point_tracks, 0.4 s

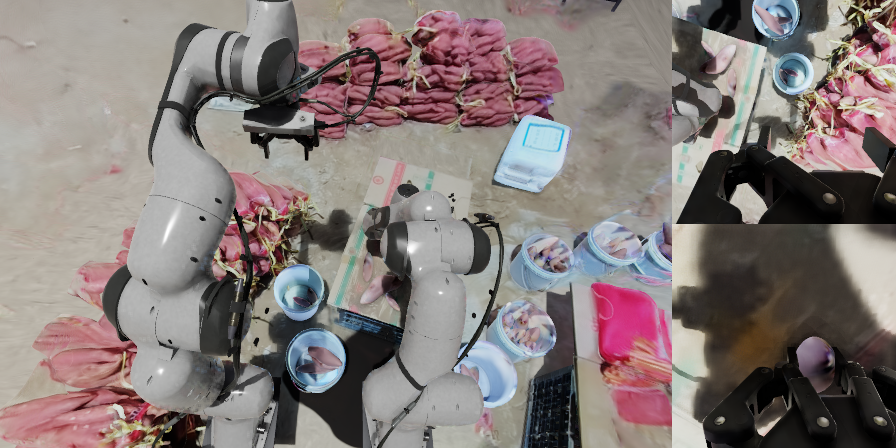R 216 74 1399, -3 52 85, -92 31 -22, 37. L -115 -157 842, -2 60 80, -100 -5 1, 89. Camera 1547, 2 -54 -84
0: (396.2, 227.2, 1.297)
1: (397.4, 240.6, 1.406)
2: (384.4, 245.3, 1.393)
10: (282.6, 114.4, 0.746)
11: (264.4, 156.5, 0.842)
12: (310.4, 158.6, 0.842)

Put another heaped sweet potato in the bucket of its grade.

0: (397.2, 224.2, 1.276)
1: (394.2, 239.5, 1.381)
2: (389.5, 241.2, 1.376)
